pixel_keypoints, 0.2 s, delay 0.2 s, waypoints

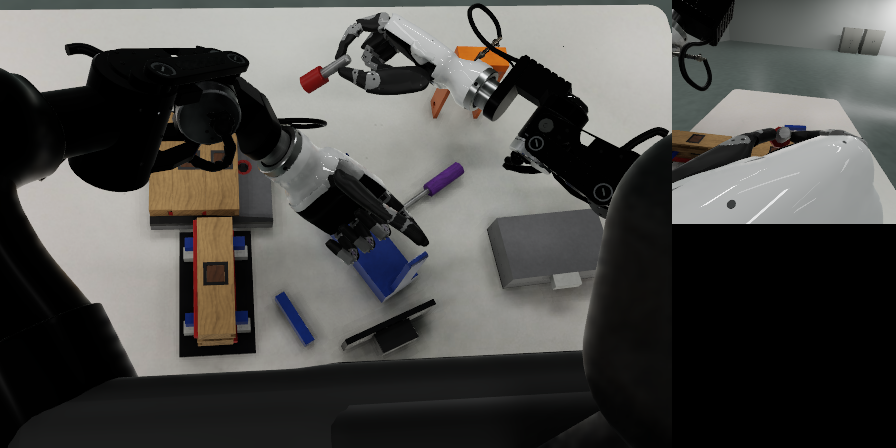R 1 -187 797, -99 13 -10, -15 -94 30, 11, tips -36 130 218, -31 157 204, -40 120 159, -60 125 150, -80 130 142. L 85 17 689, 88 43 -19, 19 4 98, 57, tips 36 108 226, 29 180 206, 41 123 159, 61 128 151, 82 134 144. Camera 879, 14 -40 -91

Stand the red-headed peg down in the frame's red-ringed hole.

R621227457524228422522203417i500500500m500500500l500500500 L480450500586526504579524497t500501500i500499500
